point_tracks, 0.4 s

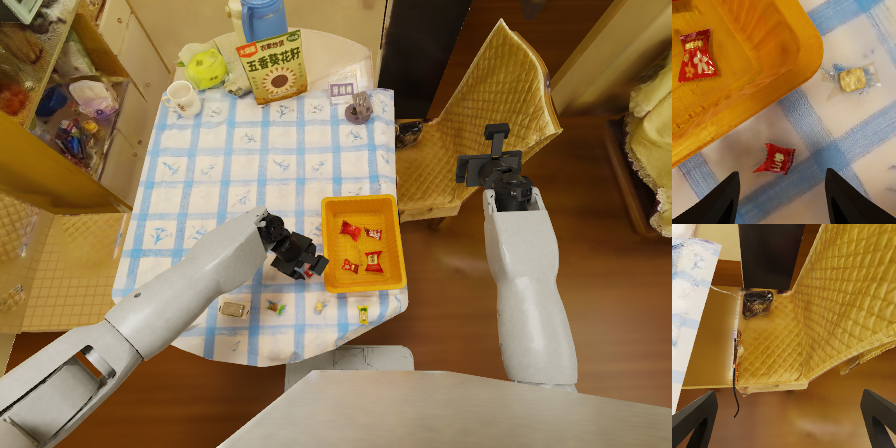R 351 -159 805, 10 -51 85, 99 -4 -14, 89. L -77 116 874, 36 53 77, -50 80 -32, 51. Base. Head 0 69. Camera 932, 0 -36 -93
0: (496.1, 177.9, 0.703)
1: (457.3, 159.8, 0.813)
2: (504.6, 156.8, 0.798)
10: (285.0, 246.0, 0.782)
11: (299.4, 279.5, 0.863)
12: (313.8, 256.6, 0.886)
base: (0.000, 0.000, 0.000)
head: (0.000, 1.199)

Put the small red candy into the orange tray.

0: (496.0, 178.0, 0.703)
1: (457.2, 159.8, 0.813)
2: (504.5, 156.9, 0.798)
10: (286.3, 246.2, 0.793)
11: (300.5, 280.3, 0.873)
12: (315.5, 254.0, 0.899)
base: (0.000, 0.000, -0.001)
head: (0.000, 1.197)
